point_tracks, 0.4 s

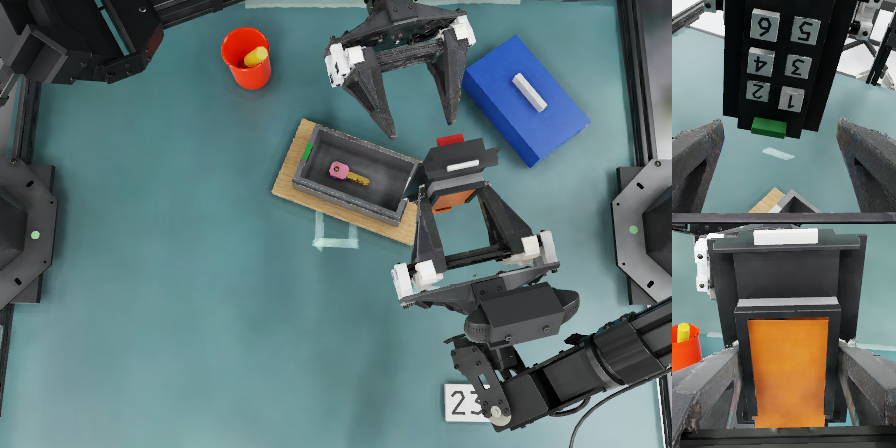R 113 -32 581, -22 -96 19, 97 -22 5, 48. L 88 -108 612, 29 96 -5, -94 27 -20, 61. Camera 769, -1 -21 -98
0: (484.1, 311.3, 0.557)
1: (417.6, 199.0, 0.579)
2: (484.0, 184.1, 0.582)
10: (387.0, 12.0, 0.619)
11: (384.6, 129.6, 0.604)
12: (455.4, 111.4, 0.621)

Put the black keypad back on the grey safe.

0: (476.6, 310.5, 0.556)
1: (433.1, 192.5, 0.578)
2: (457.7, 187.4, 0.580)
10: (395.3, 14.2, 0.619)
11: (388.8, 128.8, 0.593)
12: (469.3, 108.1, 0.600)
